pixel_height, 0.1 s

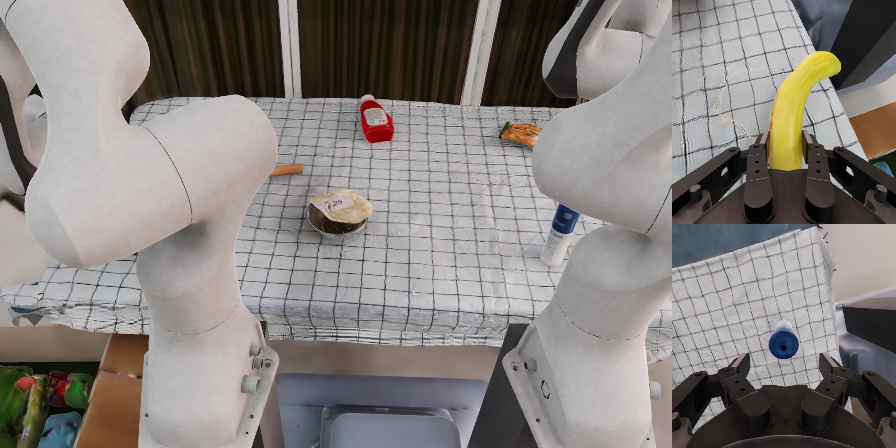R 445 668 813, 0 100 1, -31 1 -95, 80. L -404 850 822, 48 86 -17, -34 1 -94, 34. Camera 903, 0 70 71, 100 0 0

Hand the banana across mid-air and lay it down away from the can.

R585172234500500500501 L136247038499502501466
